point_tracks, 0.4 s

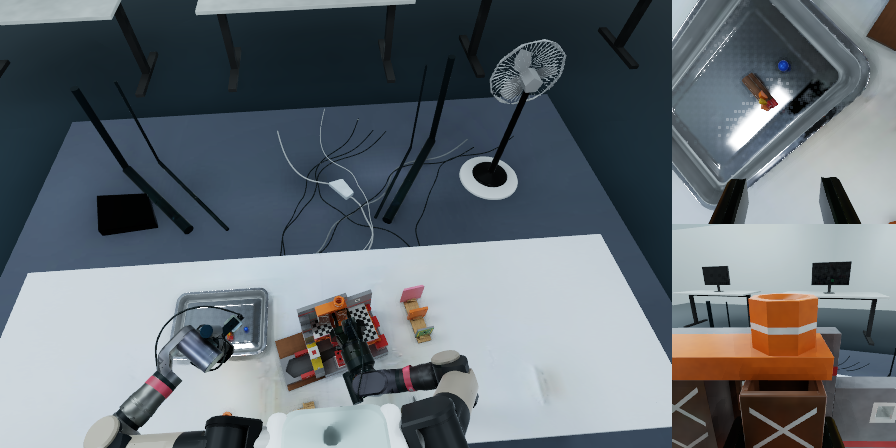R 16 305 1329, -34 -76 55, 94 -29 19, 36. L -371 385 1272, -1 25 97, 76 63 -15, 46. Camera 1426, -2 -57 -82
0: (353.9, 348.2, 1.263)
1: (332.9, 317.6, 1.324)
2: (348.5, 312.1, 1.334)
10: (209.8, 345.4, 1.156)
11: (228.1, 350.8, 1.267)
12: (213.5, 336.9, 1.277)

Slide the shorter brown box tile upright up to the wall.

0: (353.4, 346.6, 1.265)
1: (337.5, 314.3, 1.329)
2: (343.1, 312.3, 1.333)
10: (209.8, 345.5, 1.156)
11: (228.1, 350.8, 1.267)
12: (213.4, 336.9, 1.277)
